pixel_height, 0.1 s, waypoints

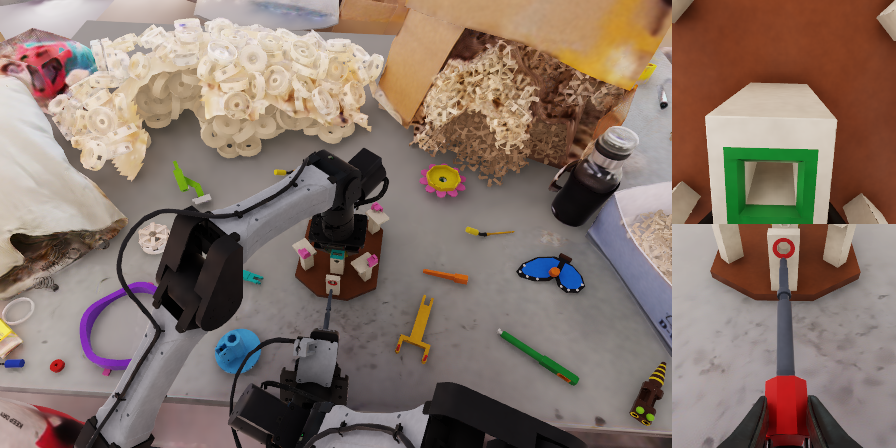R -24 701 256, 11 49 86, 99 -1 -13, 20. L 7 704 474, 3 99 13, 99 -1 -15, 38. Camera 761, 0 80 61, 100 0 0

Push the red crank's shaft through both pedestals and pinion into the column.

R322354059500500501488 L340249060501500501489
